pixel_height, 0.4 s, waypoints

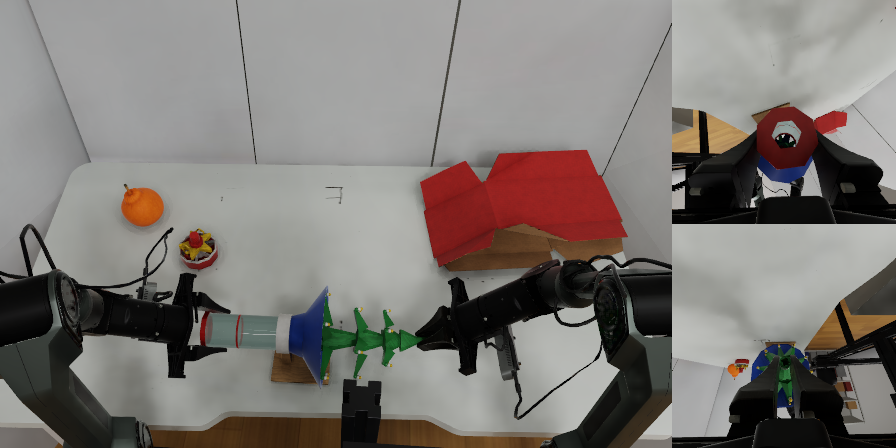R 149 886 451, -71 71 -1, -2 -4 -100, 13. L -195 890 470, 68 70 24, 5 -37 93, 56. Camera 980, 0 79 62, 100 0 0

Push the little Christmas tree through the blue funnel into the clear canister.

R408336095501502501487 L219330090500500500459
